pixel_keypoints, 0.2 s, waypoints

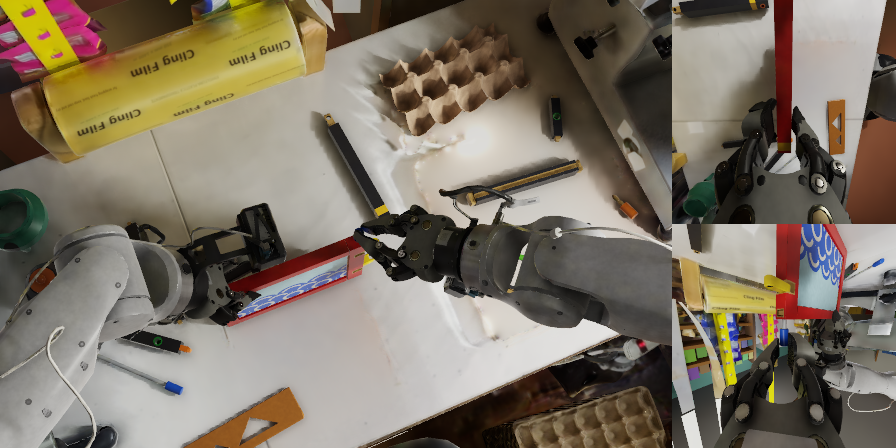R 36 14 907, -79 -15 59, -36 89 -26, 11. L -114 79 932, 46 8 88, 38 88 -28, 19. Camera 1063, 0 -30 -95

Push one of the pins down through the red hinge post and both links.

R615544509533508507527530510 L351592500414605502408581498
